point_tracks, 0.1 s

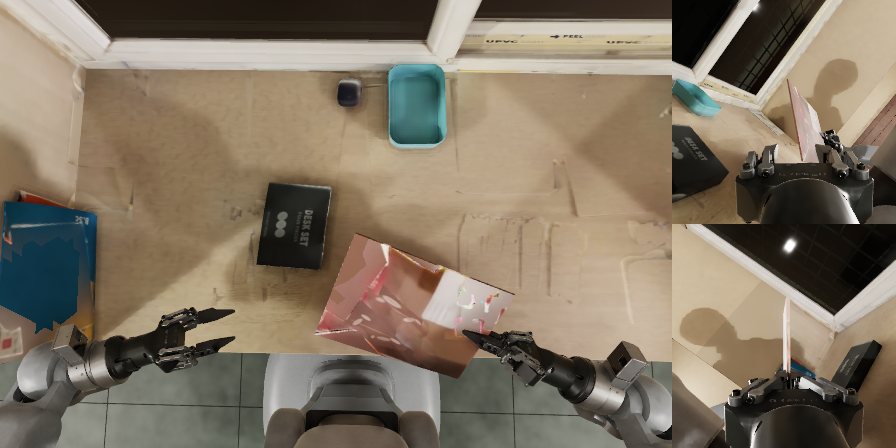R 206 167 667, -91 -41 -3, 18 -45 87, 4. L -173 163 690, 96 -29 -1, 19 67 -72, 50. Camera 905, -4 -12 -99
0: (538.3, 362.4, 0.670)
1: (469.5, 336.9, 0.656)
2: (468.0, 326.6, 0.677)
10: (157.1, 346.1, 0.691)
11: (228.4, 343.9, 0.665)
12: (228.0, 307.5, 0.715)

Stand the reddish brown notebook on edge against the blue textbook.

0: (535.5, 348.8, 0.653)
1: (461.7, 330.6, 0.642)
2: (460.4, 321.0, 0.659)
10: (167.0, 335.3, 0.681)
11: (238.5, 341.5, 0.649)
12: (241.7, 303.9, 0.700)
